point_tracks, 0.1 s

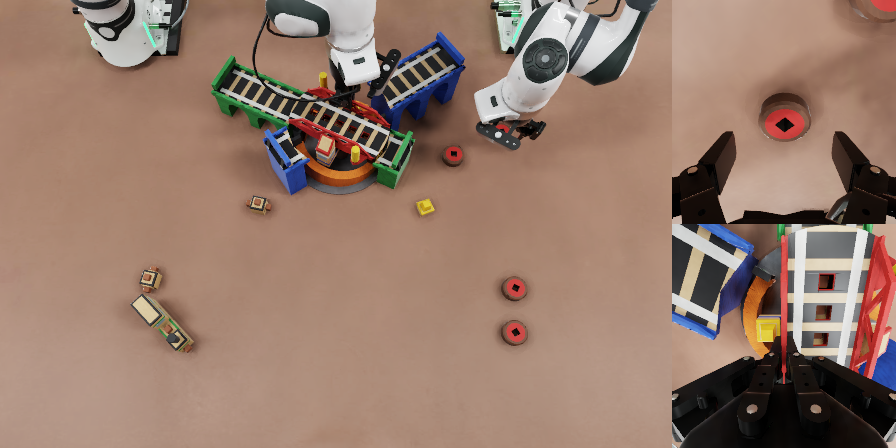R 26 -266 1069, 1 34 94, -46 84 -29, 6. L 389 -223 1132, 15 11 98, -83 -52 19, 76. Camera 1059, -1 -33 -94
0: (348.2, 66.8, 0.956)
1: (350.5, 97.3, 1.073)
2: (345.0, 106.5, 1.066)
10: (515.8, 109.4, 1.014)
11: (486.4, 117.2, 1.141)
12: (523.8, 137.2, 1.123)

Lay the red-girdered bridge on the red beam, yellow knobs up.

0: (348.6, 68.3, 0.960)
1: (350.2, 99.4, 1.076)
2: (346.0, 106.5, 1.071)
10: (515.8, 109.3, 1.014)
11: (486.4, 117.2, 1.141)
12: (523.8, 137.2, 1.123)
